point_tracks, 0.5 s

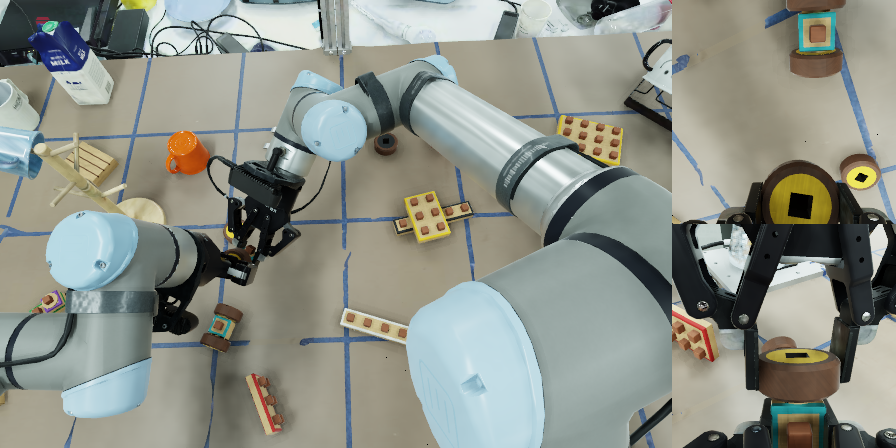R -154 60 738, -42 87 24, -85 -48 22, 32. L -165 65 705, 23 13 96, -92 -30 26, 52. Camera 802, -5 -42 -91
0: (273.2, 196.9, 0.708)
1: (258.2, 266.8, 0.732)
2: (233.9, 251.9, 0.743)
10: (194.8, 259.8, 0.590)
11: (216.3, 256.7, 0.715)
12: (253.9, 271.1, 0.696)

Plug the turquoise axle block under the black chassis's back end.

0: (273.2, 197.0, 0.708)
1: (250.8, 262.5, 0.735)
2: (241.1, 256.5, 0.740)
10: (197.5, 259.9, 0.595)
11: (228.6, 260.8, 0.715)
12: (245.1, 267.1, 0.707)
